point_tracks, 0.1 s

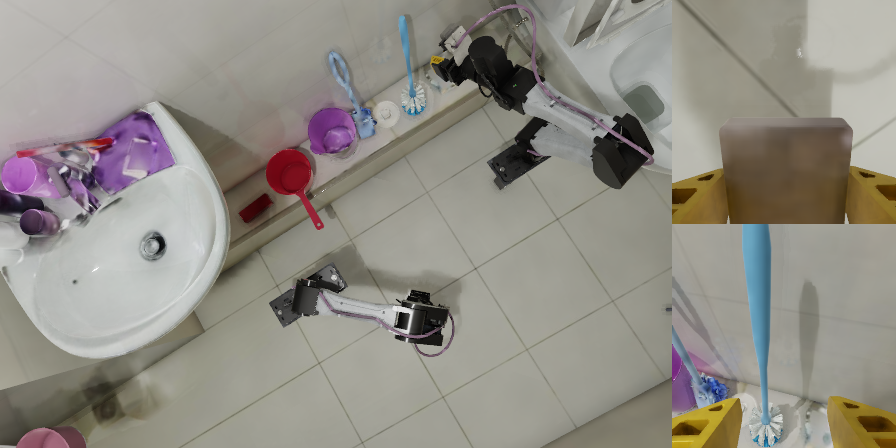R 258 -415 1259, -55 -54 64, 68 -73 -4, 44. L 276 275 1728, 27 8 96, -17 98 -3, 54. Camera 1665, -16 -9 -98
0: (478.9, 69.6, 1.182)
1: (433.9, 61.9, 1.260)
2: (452.1, 42.0, 1.257)
10: (414.9, 310.1, 1.612)
11: (417.5, 318.1, 1.726)
12: (421.3, 296.0, 1.729)

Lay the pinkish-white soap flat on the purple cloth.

0: (478.9, 69.7, 1.183)
1: (433.8, 62.0, 1.260)
2: (452.2, 41.9, 1.257)
10: (420.6, 295.6, 1.556)
11: (429.4, 302.8, 1.665)
12: (429.7, 281.2, 1.667)
